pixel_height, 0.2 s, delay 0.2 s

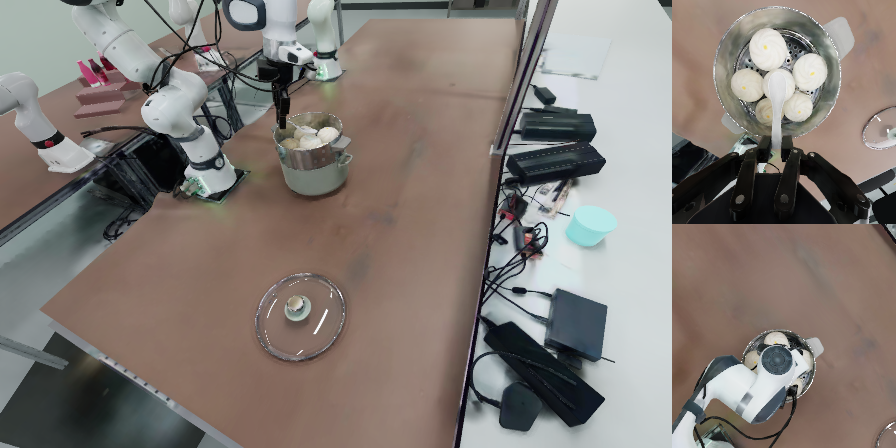R -233 476 871, -23 97 -10, 37 -1 -93, 15. Camera 745, -9 75 66, 99 12 0

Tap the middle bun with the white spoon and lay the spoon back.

R282128248505500489486
